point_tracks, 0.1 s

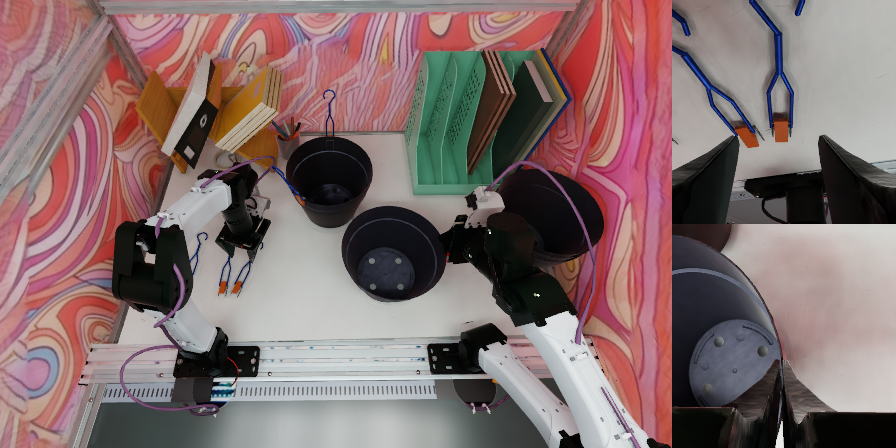R 242 28 731, -26 -48 84, 96 -7 26, 1. L -247 80 860, -1 54 84, 95 26 -15, 57. Camera 849, -1 -50 -86
0: (476.5, 267.8, 0.630)
1: (439.3, 236.8, 0.728)
2: (447.6, 236.0, 0.733)
10: (231.1, 230.2, 0.759)
11: (256.2, 258.0, 0.854)
12: (229.8, 250.1, 0.866)

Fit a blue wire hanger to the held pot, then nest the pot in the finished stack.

0: (476.6, 266.8, 0.629)
1: (439.9, 235.3, 0.726)
2: (447.7, 234.6, 0.732)
10: (228.7, 233.6, 0.753)
11: (253.3, 264.0, 0.843)
12: (226.5, 255.8, 0.856)
